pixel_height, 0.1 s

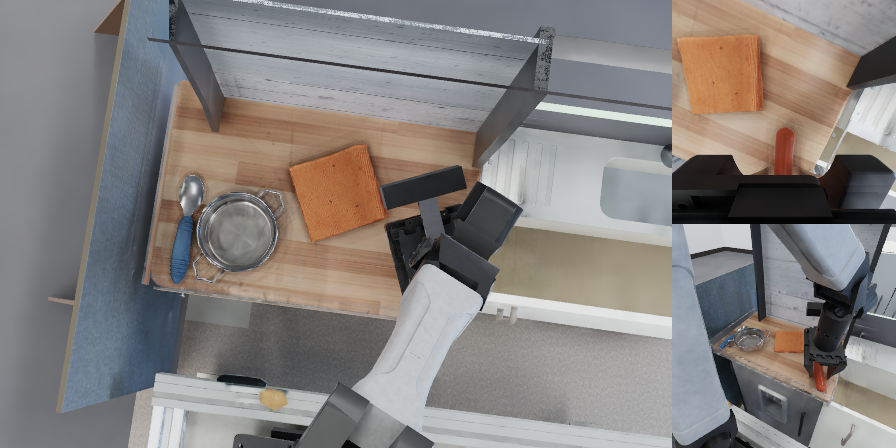R 120 1213 60, -8 97 22, 96 2 27, 43. Camera 1230, 0 99 11, 100 0 0

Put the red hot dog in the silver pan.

R431280016500501500499
